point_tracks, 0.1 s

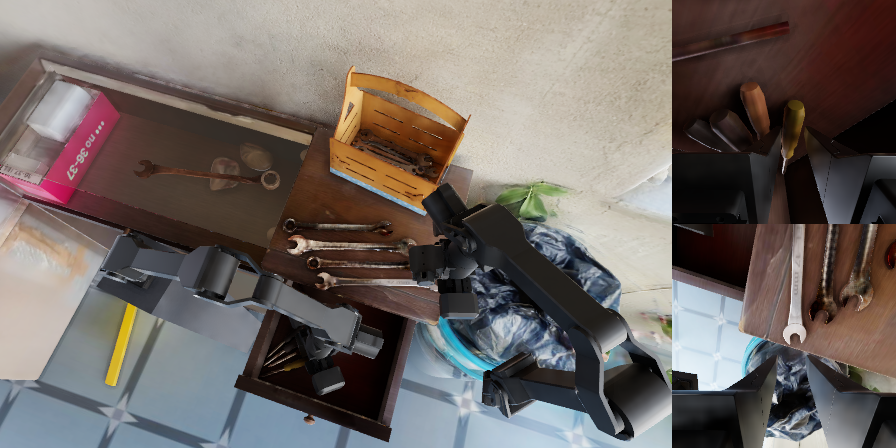R 212 101 810, 0 38 92, 1 -92 38, 26. L -67 311 955, -32 60 73, 38 79 -48, 22. Camera 881, 0 -37 -93
0: (462.9, 256.7, 0.699)
1: (446.5, 287.6, 0.801)
2: (444.5, 264.6, 0.819)
10: (322.2, 339.2, 0.867)
11: (309.7, 368.7, 0.945)
12: (303.4, 351.5, 0.965)

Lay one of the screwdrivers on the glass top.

0: (462.9, 256.7, 0.699)
1: (446.6, 287.6, 0.801)
2: (444.5, 264.4, 0.819)
10: (321.4, 340.8, 0.874)
11: (308.8, 369.8, 0.952)
12: (302.4, 352.7, 0.972)
